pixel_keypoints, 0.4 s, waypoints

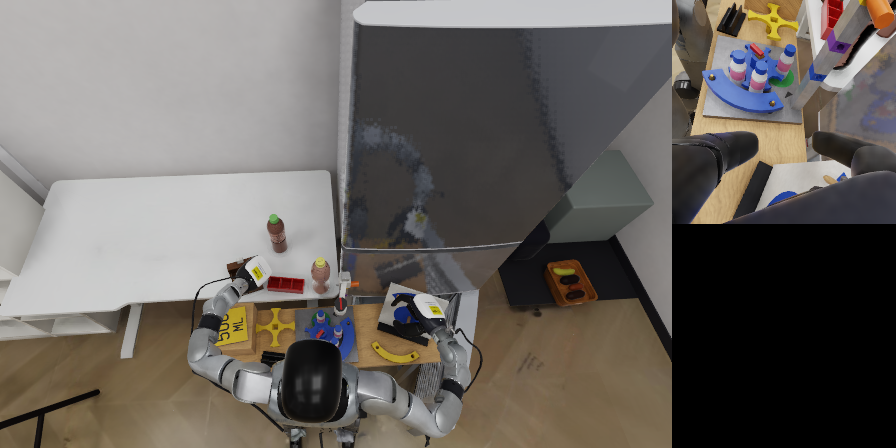R 192 288 1182, -75 21 63, -3 -96 27, 42, tips -19 94 191, -20 150 198, -18 100 111, -38 101 108, -57 105 101. L -295 198 1322, -23 31 92, 69 -62 38, 14, tips 10 106 187, 11 135 192, 12 102 112, 31 108 109, 50 113 101. Camera 1278, 2 -53 -85

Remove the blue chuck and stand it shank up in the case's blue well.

R593630500560650499558617501t500501500i500499500 L419574505420579502416585506t500499500i500500500
